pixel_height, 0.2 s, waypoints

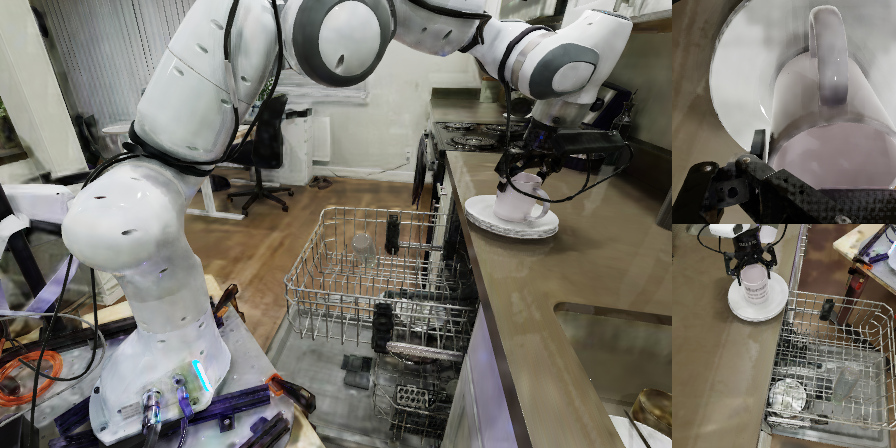R 419 268 706, -5 97 25, -97 1 -23, 89. Camera 580, 0 45 89, 100 0 0

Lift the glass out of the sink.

R525175351499498502500
